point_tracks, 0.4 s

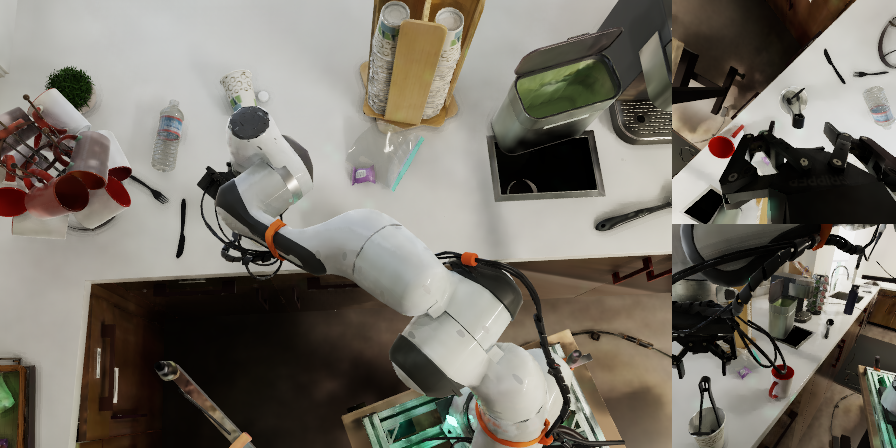R -168 -55 1341, -7 34 94, -76 -63 17, 82. Camera 1517, 0 -28 -96
0: (255.9, 176.2, 1.228)
1: (276.2, 213.5, 1.332)
2: (241.7, 184.2, 1.350)

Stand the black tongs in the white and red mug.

0: (256.1, 186.9, 1.279)
1: (265.9, 213.5, 1.388)
2: (252.1, 201.7, 1.395)
